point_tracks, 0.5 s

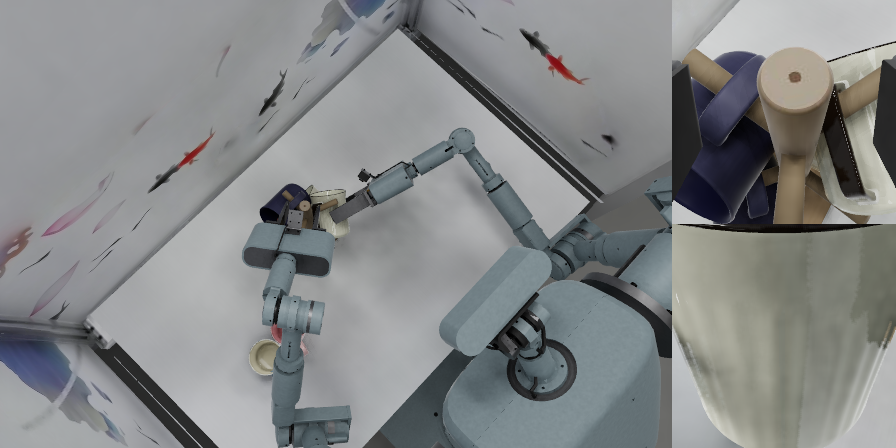R 9 -28 1277, -85 49 20, 12 -20 97, 88. L -69 -23 1159, 11 -51 85, 99 15 -4, 56. Camera 1443, 0 -22 -98
0: (386.8, 184.6, 1.253)
1: (337.3, 216.1, 1.225)
2: (342.7, 207.4, 1.330)
10: (291.6, 245.2, 1.057)
11: (320.5, 215.6, 1.157)
12: (283.6, 210.2, 1.160)

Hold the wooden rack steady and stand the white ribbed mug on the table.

0: (383.1, 187.6, 1.253)
1: (333.5, 219.1, 1.225)
2: (339.2, 210.1, 1.330)
10: (292.9, 243.0, 1.063)
11: (317.9, 213.2, 1.164)
12: (288.6, 208.8, 1.166)
